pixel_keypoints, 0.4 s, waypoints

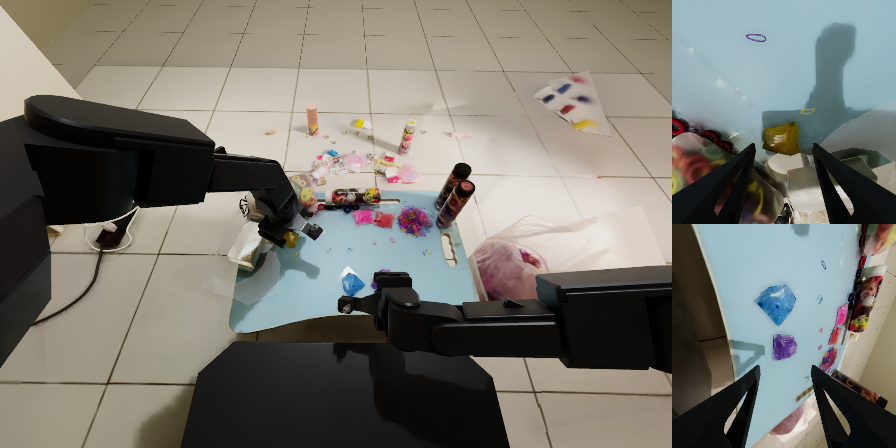R 107 144 595, -3 -7 100, 0 -100 -7, 59. L -124 28 702, 2 53 85, -49 74 -45, 66. Base. Camera 646, 1 -52 -86

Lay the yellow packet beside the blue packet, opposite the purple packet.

R562630501548625502548569499 L443481516442540513463499516 B500500501
